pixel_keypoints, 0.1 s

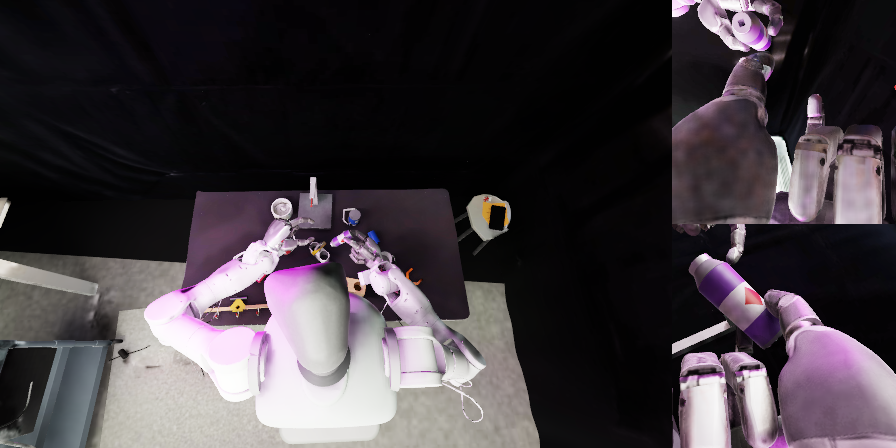R 36 47 1086, -88 -42 -22, 4 41 -91, 28, tips -42 -78 194, -40 -121 199, -24 -81 96, -2 -80 90, 17 -88 80. L -90 24 1096, 93 -6 36, -2 -99 -10, 49, tips -46 68 189, -46 132 194, -24 86 93, -4 87 86, 15 92 76. Camera 1267, 2 -36 -93

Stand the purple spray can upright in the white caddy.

R536540505508517494510519517t500500500i500500500 L448518494480497483482530485t500501500i500500500
